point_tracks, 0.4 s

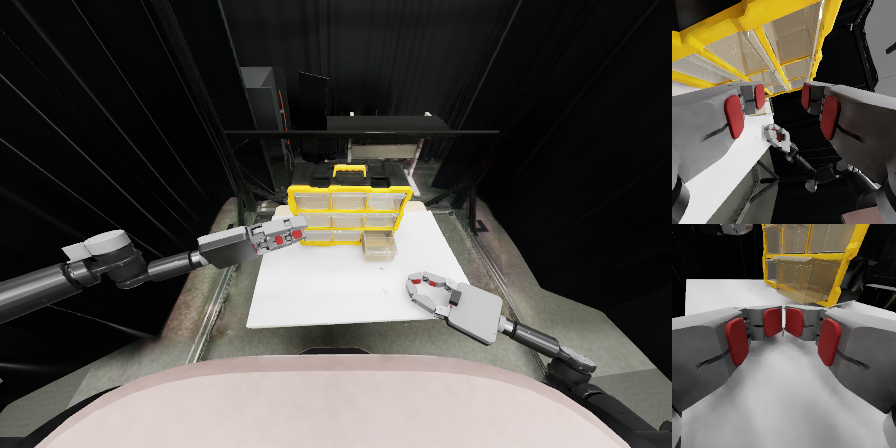R 256 205 683, -78 -30 54, 59 -64 49, 5. L -104 12 590, 89 -27 36, 21 -45 -87, 61. Base. Camera 675, 0 -66 -75
0: (442.5, 297.1, 0.617)
1: (405.0, 283.0, 0.677)
2: (407.8, 277.7, 0.689)
10: (263.7, 239.5, 0.547)
11: (303.8, 222.1, 0.555)
12: (302.3, 233.2, 0.625)
base: (0.000, 0.000, 0.000)

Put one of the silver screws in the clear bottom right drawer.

0: (441.0, 299.5, 0.623)
1: (404.6, 283.0, 0.677)
2: (407.3, 278.1, 0.689)
10: (263.6, 239.5, 0.547)
11: (303.8, 222.1, 0.555)
12: (302.3, 233.1, 0.625)
